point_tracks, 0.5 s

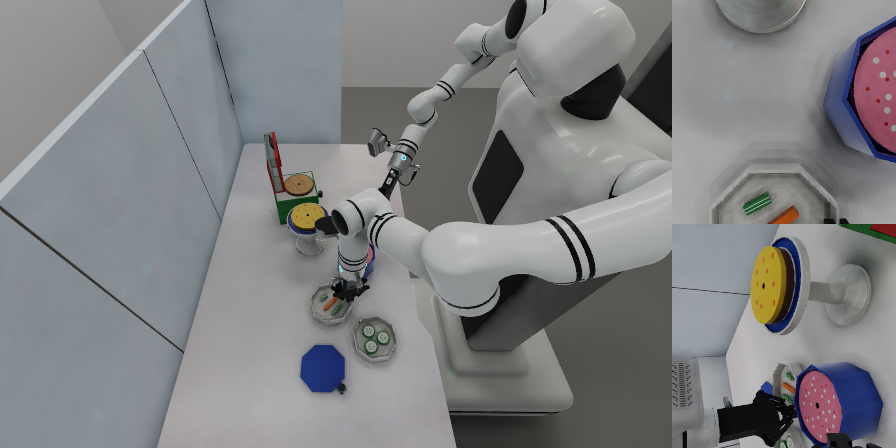R 104 -23 816, -45 89 -12, 23 25 94, 0. L 34 186 756, 0 63 77, 97 -19 15, 3. Camera 730, 0 -64 -77
0: (393.3, 177.0, 0.830)
1: (374.0, 214.3, 0.806)
2: (374.8, 216.3, 0.825)
10: (351.4, 274.1, 0.663)
11: (353.8, 297.1, 0.758)
12: (345.0, 299.1, 0.755)

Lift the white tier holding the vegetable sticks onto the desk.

10: (351.9, 275.8, 0.670)
11: (353.7, 298.6, 0.764)
12: (346.1, 300.4, 0.761)
